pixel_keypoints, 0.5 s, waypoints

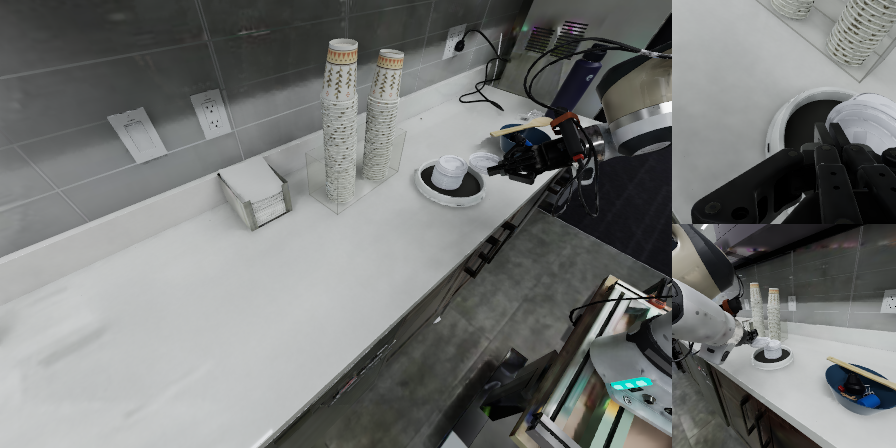R 432 -146 742, -83 20 52, 6 -90 43, 4. Camera 579, 0 -68 -74

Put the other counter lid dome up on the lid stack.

R681392565633414564632408559
